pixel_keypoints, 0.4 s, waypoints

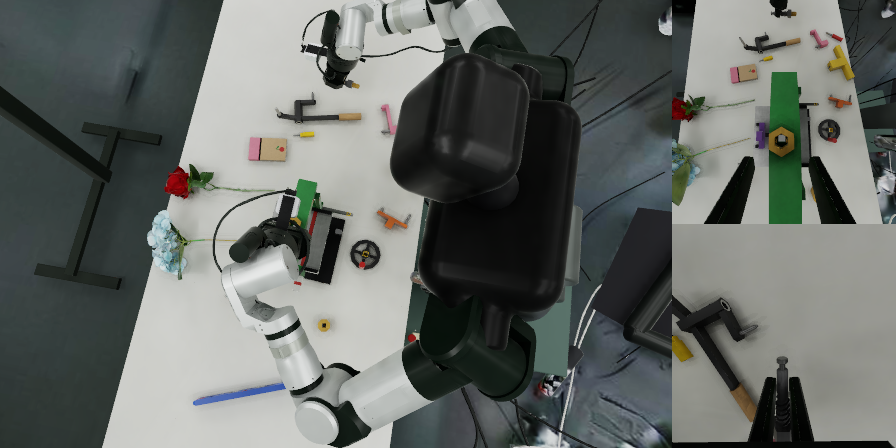R 0 -430 1306, -17 17 97, 37 -90 22, 12. L -105 20 985, 12 -28 95, 97 23 -5, 57. Camera 1250, 0 -22 -97

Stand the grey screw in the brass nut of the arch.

R497264427490321421495315423 L440541500471519500435506500
